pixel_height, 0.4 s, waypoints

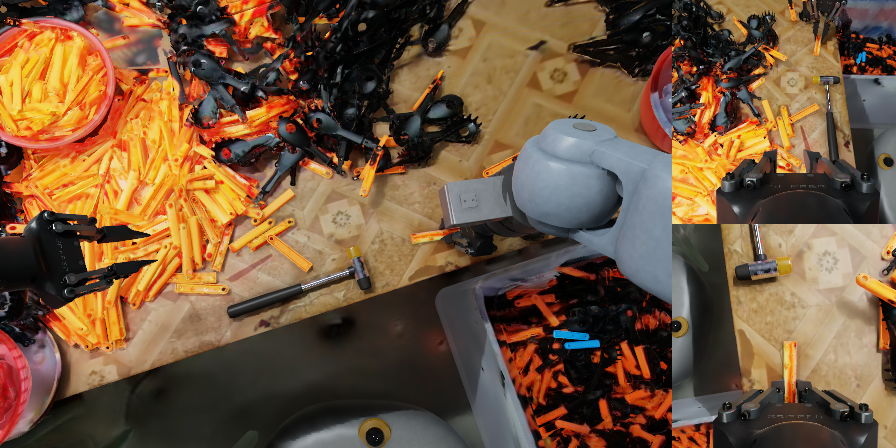R 156 723 109, -17 99 -2, -15 0 99, 12. L -217 564 67, 54 82 19, 33 0 -94, 29. Camera 736, 0 99 17, 100 0 0

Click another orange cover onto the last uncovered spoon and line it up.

R468215064500500500488 L144249171500500500501
